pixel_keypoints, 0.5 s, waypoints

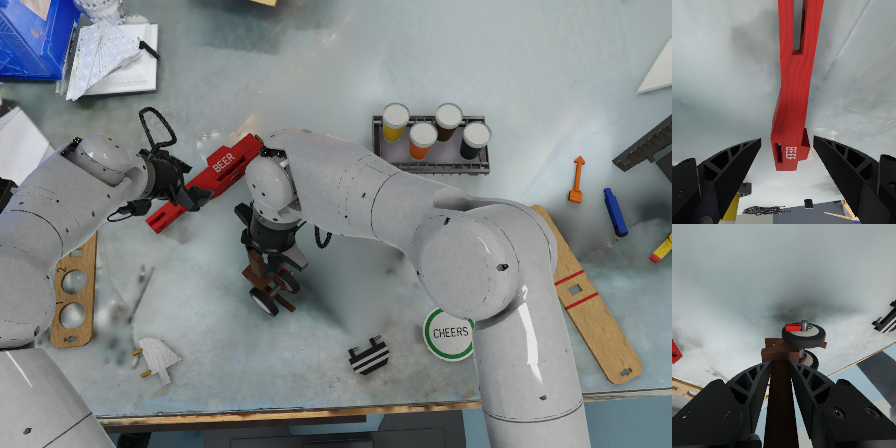R -128 72 937, -24 57 79, 74 63 -24, 22. L -265 -82 1054, 36 -2 93, -70 -67 25, 75. Camera 1026, 0 -34 -94

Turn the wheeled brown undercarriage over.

R438498513433549514441559520 L321431500346410501379461499
